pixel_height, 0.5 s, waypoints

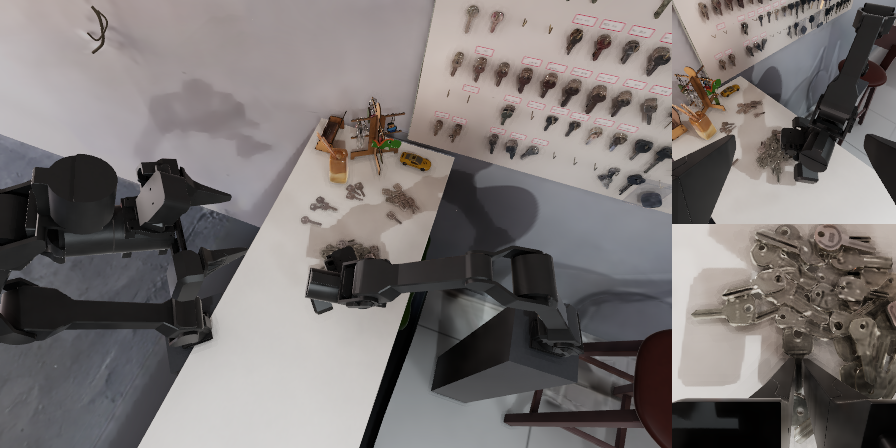R 8 869 292, -14 90 42, 94 -2 35, 4. L -157 481 248, 81 51 30, 36 -1 -93, 86. Camera 883, -2 89 46, 100 2 0

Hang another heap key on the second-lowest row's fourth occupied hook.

R348282032500500500496 L230224403500500500500
